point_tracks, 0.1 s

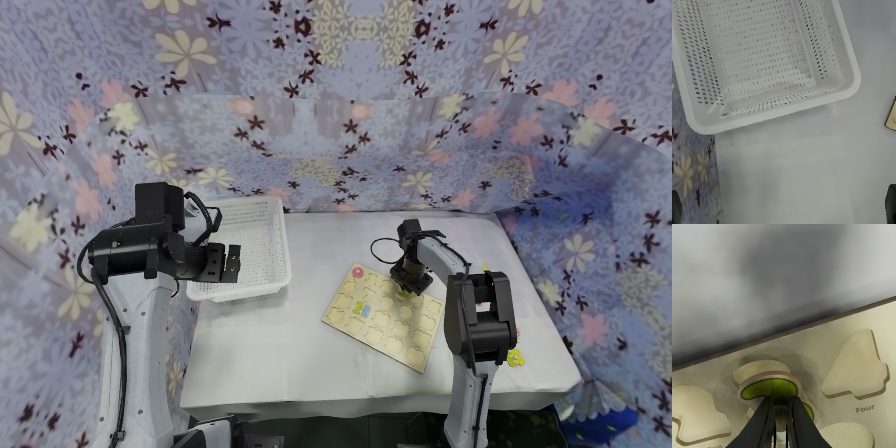R 207 190 914, 3 60 80, 69 57 -45, 9. L -244 79 609, 0 20 98, 100 4 -1, 98. Camera 845, 3 -66 -75
0: (413.4, 268.8, 0.818)
1: (402.7, 285.5, 0.921)
2: (410.5, 292.0, 0.908)
10: (181.2, 259.3, 0.491)
11: (241.3, 266.0, 0.608)
12: (180.9, 263.5, 0.609)

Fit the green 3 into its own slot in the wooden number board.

0: (412.4, 267.8, 0.818)
1: (403.3, 285.1, 0.919)
2: (408.7, 289.6, 0.910)
10: (181.2, 259.3, 0.491)
11: (241.3, 266.0, 0.608)
12: (181.0, 263.5, 0.609)
